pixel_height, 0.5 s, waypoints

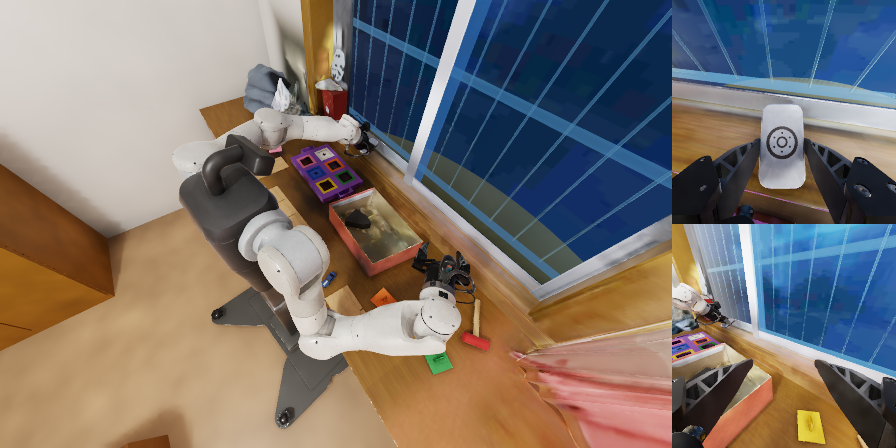R 308 636 350, 37 26 89, 92 -2 -38, 82. L 160 781 1016, 51 72 48, 68 0 -73, 50. Camera 913, 0 82 58, 100 0 0

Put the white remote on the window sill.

L367152104499500501522
